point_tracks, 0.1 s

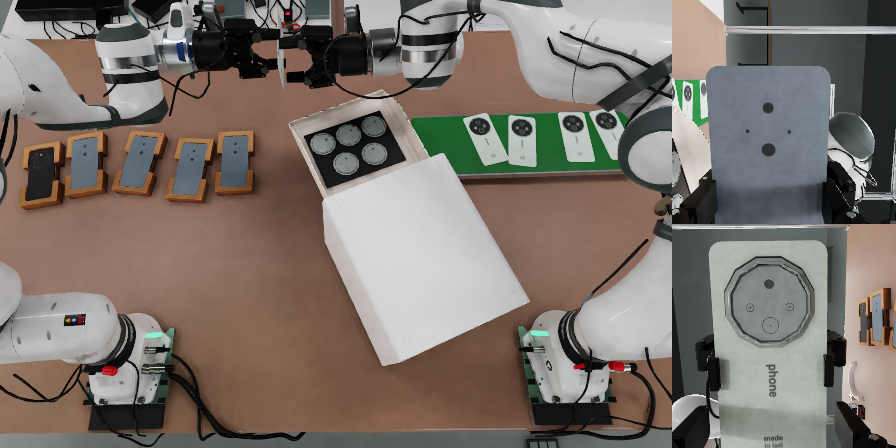R -109 -329 812, -100 7 2, 4 35 94, 89. L -113 -359 824, 100 -3 -1, -2 -35 -94, 73. Camera 1047, -2 -35 -94
0: (341.4, 57.1, 0.810)
1: (277.6, 40.8, 0.761)
2: (286.6, 80.1, 0.863)
10: (222.9, 51.5, 0.825)
11: (277.6, 31.4, 0.780)
12: (284.2, 65.9, 0.868)

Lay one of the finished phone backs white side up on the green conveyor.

0: (339.9, 57.0, 0.813)
1: (276.3, 40.7, 0.764)
2: (285.2, 80.0, 0.866)
10: (222.8, 51.5, 0.825)
11: (277.9, 33.6, 0.785)
12: (283.8, 64.1, 0.863)
